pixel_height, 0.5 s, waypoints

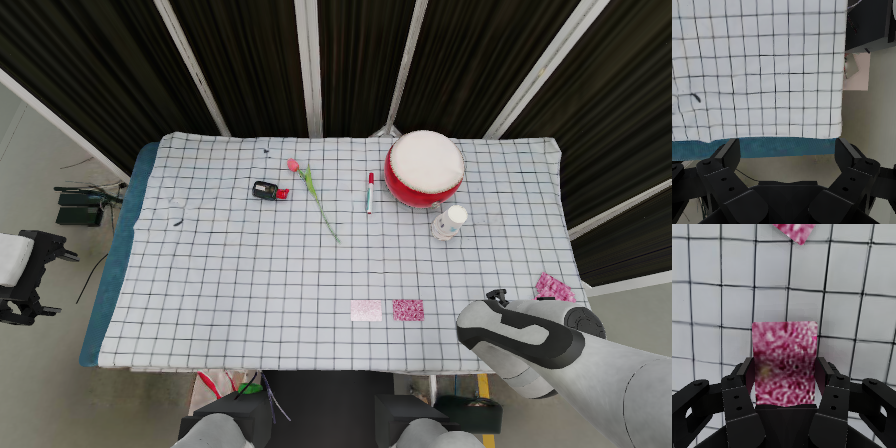R 415 821 67, 5 99 14, 7 14 -99, 52. L -483 555 101, 1 100 -1, -4 -1 -100, 85. Camera 877, 1 93 37, 100 -2 0

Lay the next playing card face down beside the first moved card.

R414312056492505503490
